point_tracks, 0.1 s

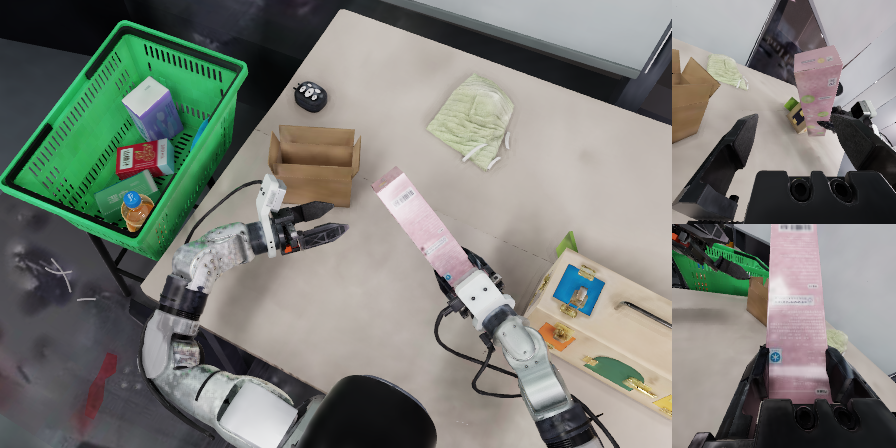R 174 60 957, -47 -67 58, 78 -62 -8, 42. L -4 -10 962, 95 -24 19, 27 38 -88, 78. Camera 1060, 0 -45 -89
0: (500.9, 324.2, 0.888)
1: (435.3, 276.4, 0.960)
2: (467.9, 251.1, 0.955)
10: (256.5, 237.3, 0.939)
11: (342.8, 230.4, 0.918)
12: (325.2, 206.0, 1.005)

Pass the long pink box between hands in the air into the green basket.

0: (503.4, 323.7, 0.886)
1: (449.3, 265.9, 0.954)
2: (460.1, 257.8, 0.952)
10: (267.3, 231.9, 0.939)
11: (351.7, 221.6, 0.904)
12: (339.4, 202.3, 0.997)
